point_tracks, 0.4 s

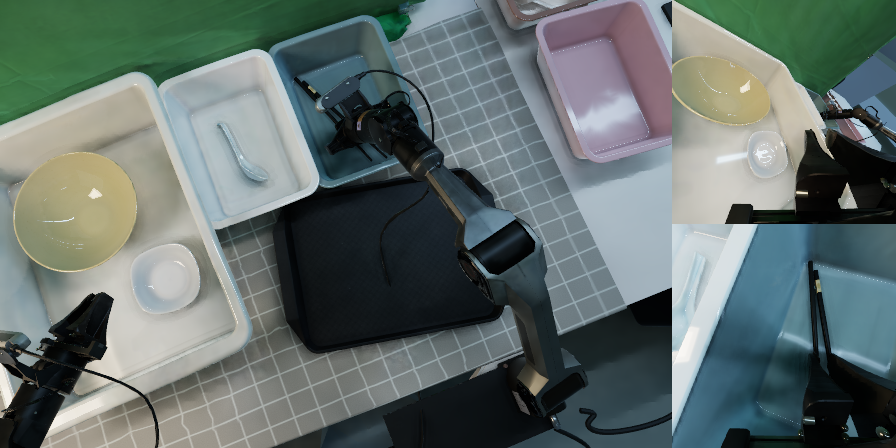R 18 -192 1003, -32 -17 93, 76 -63 15, 19. L -353 116 746, 27 -82 50, 80 -10 -59, 22. Camera 982, 0 -19 -98
0: (368.3, 126.0, 0.891)
1: (337.7, 132.8, 1.000)
2: (352.8, 120.8, 1.006)
10: (51.1, 382.8, 0.686)
11: (103.7, 302.8, 0.733)
12: (88.6, 303.0, 0.758)

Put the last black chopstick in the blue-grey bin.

0: (391.8, 136.0, 0.807)
1: (354.2, 140.4, 0.914)
2: (370.8, 126.9, 0.920)
10: (51.0, 382.8, 0.686)
11: (103.8, 302.9, 0.733)
12: (88.7, 303.0, 0.758)
